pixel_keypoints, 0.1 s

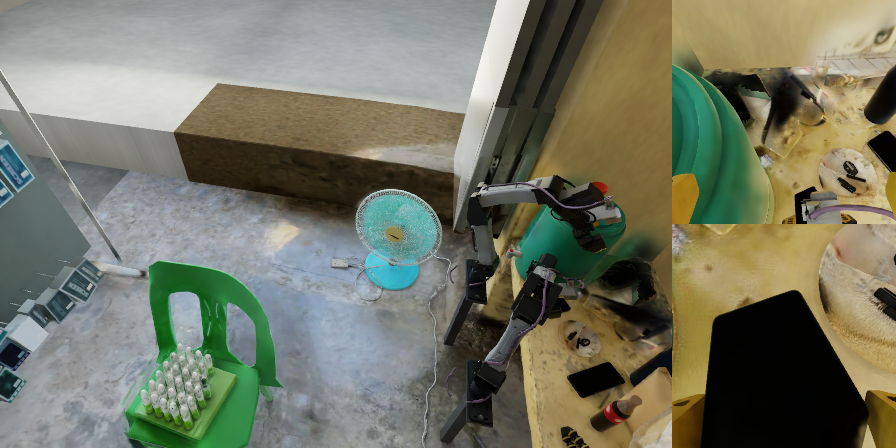R 815 305 1458, 61 62 50, -15 71 -69, 79. L 835 36 1235, 81 51 29, -22 72 -66, 94. Camera 1328, 0 -69 -73

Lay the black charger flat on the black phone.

R704593499714608489717627510 L736488500
